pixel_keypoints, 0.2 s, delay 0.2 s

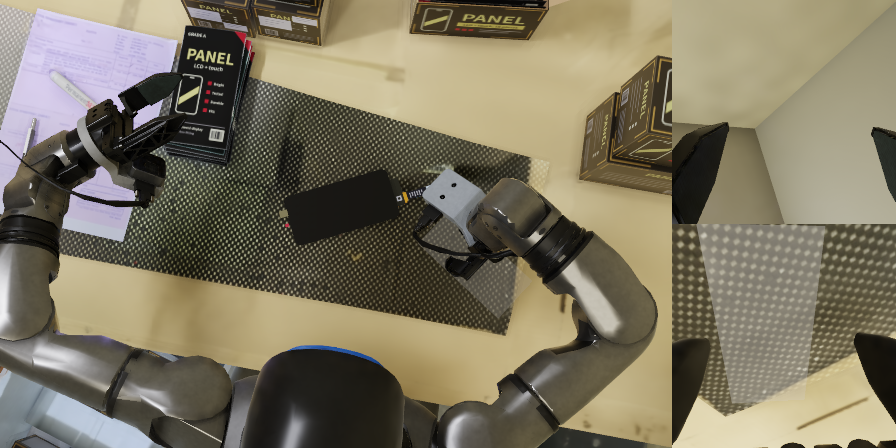R 185 25 882, 1 15 99, 70 -71 10, 81. L -174 -135 723, 88 -45 -14, -21 -65 73, 81. Camera 922, 0 -16 -99

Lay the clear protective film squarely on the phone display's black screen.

R658510501610573500663488502 L249390500339279502342354498
